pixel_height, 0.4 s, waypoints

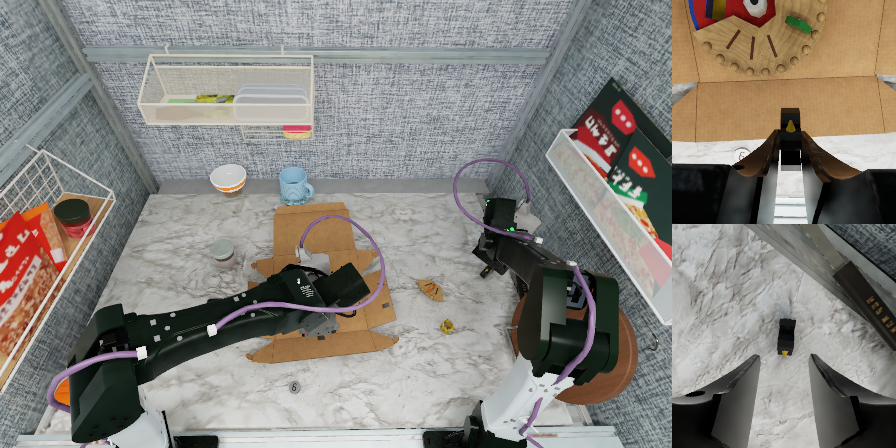R 432 722 498, 55 71 44, 62 0 -78, 40. L -26 678 299, 0 87 50, 99 -6 10, 16. Camera 806, 1 76 65, 100 -1 0

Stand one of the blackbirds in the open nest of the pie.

R494260083500500500499 L291281127500527477484
